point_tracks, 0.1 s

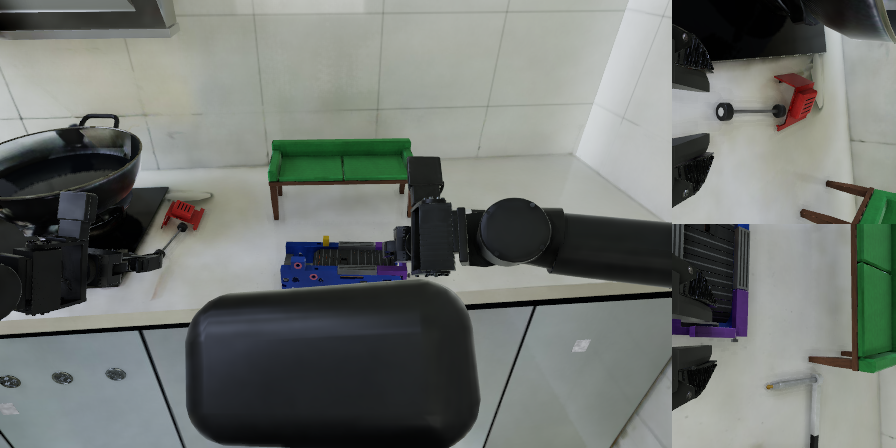R 133 51 788, 1 13 99, 100 0 -1, 22. L -387 66 837, 15 -5 99, 99 9 -14, 38. Camera 562, 0 -83 -55
0: (418.2, 246.2, 0.669)
1: (395.4, 251.2, 0.788)
2: (417.7, 251.2, 0.788)
10: (100.9, 265.6, 0.718)
11: (156.4, 258.5, 0.833)
12: (129.6, 255.5, 0.841)

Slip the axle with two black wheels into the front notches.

0: (418.2, 246.2, 0.669)
1: (395.2, 251.2, 0.788)
2: (417.9, 251.2, 0.788)
10: (108.6, 265.3, 0.736)
11: (161.7, 257.8, 0.851)
12: (135.0, 254.9, 0.858)
